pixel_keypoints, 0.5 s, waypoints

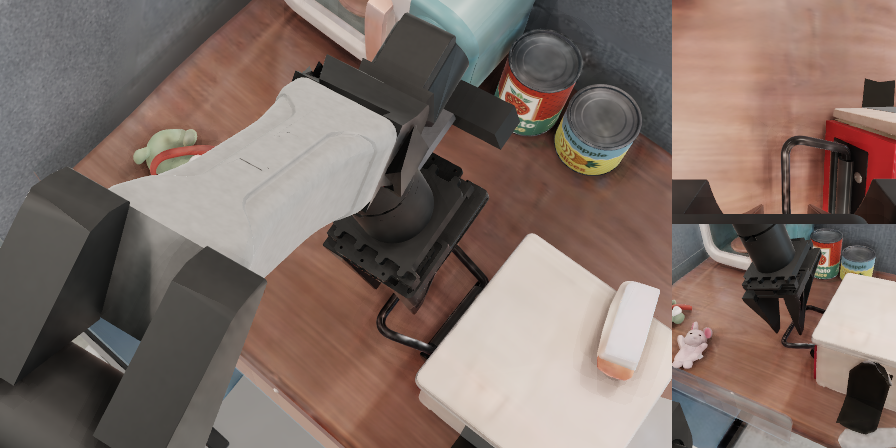R 47 54 756, 32 35 88, 75 47 -46, 38. Camera 770, 0 -37 -93

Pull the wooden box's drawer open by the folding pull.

R526524516548566512596612518
